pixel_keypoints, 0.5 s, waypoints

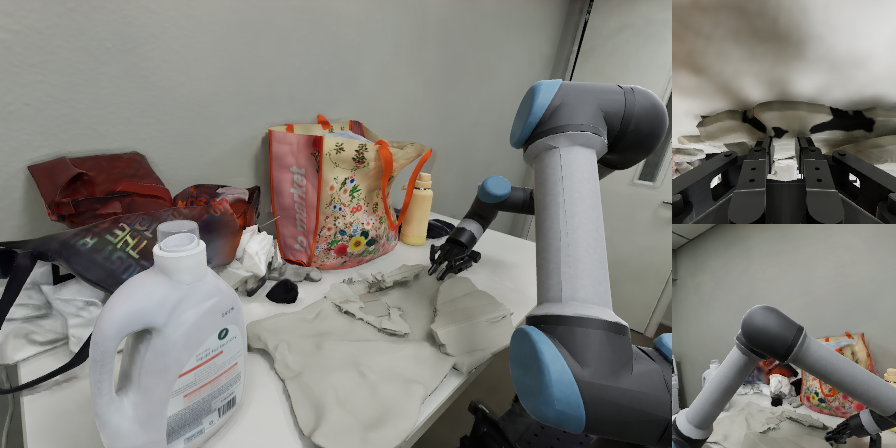R 287 139 948, -65 66 -38, 68 29 -67, 20. Camera 446, 8 -94 -32

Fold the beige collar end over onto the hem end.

R622532502596572498605578504
